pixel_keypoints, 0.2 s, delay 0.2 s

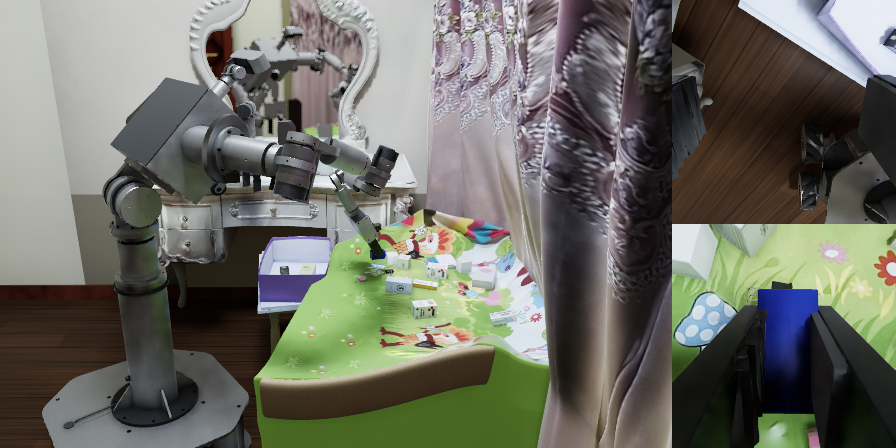R 139 91 1977, 48 78 41, 26 32 -91, 17. L -323 -148 2269, -1 94 34, 60 27 -75, 72. Camera 852, 0 -94 -34

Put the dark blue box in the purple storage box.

R509461489523501491527503497 L416397499423447499412439499
